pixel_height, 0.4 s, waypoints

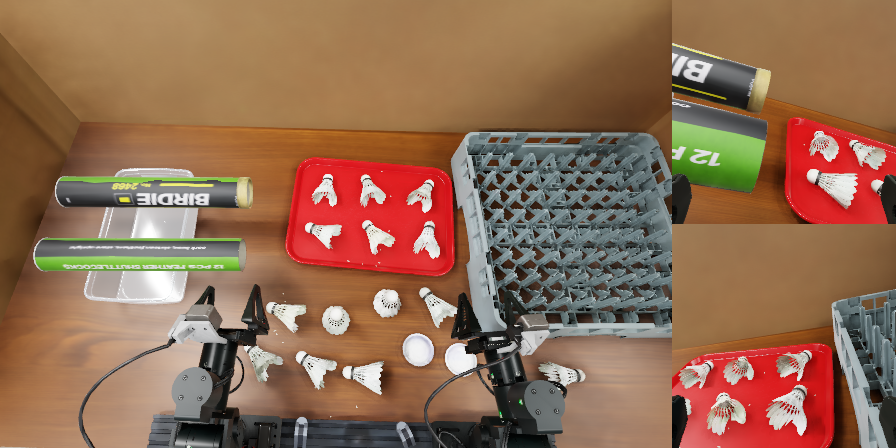R 284 691 161, -10 2 99, 97 23 9, 93. L -180 694 171, 8 5 100, 95 -31 -6, 93. Camera 891, 1 91 41, 100 -1 0

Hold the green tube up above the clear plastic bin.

R486290213477502504481 L224290211480492488500
